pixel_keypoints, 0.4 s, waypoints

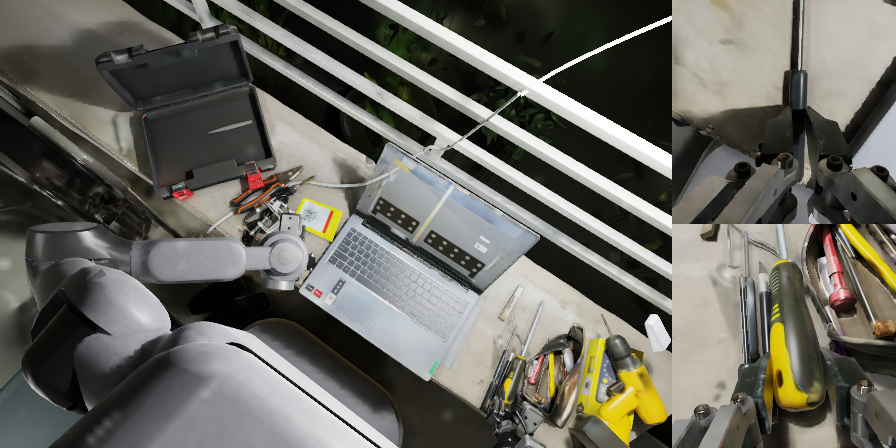R 386 374 1038, 32 -36 88, 88 46 -13, 33. L -91 92 1129, 2 10 99, 100 9 -3, 10. Camera 1122, 0 -27 -96

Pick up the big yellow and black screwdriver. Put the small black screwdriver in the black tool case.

R680813456671744459686756461 L449571487459572489451570488
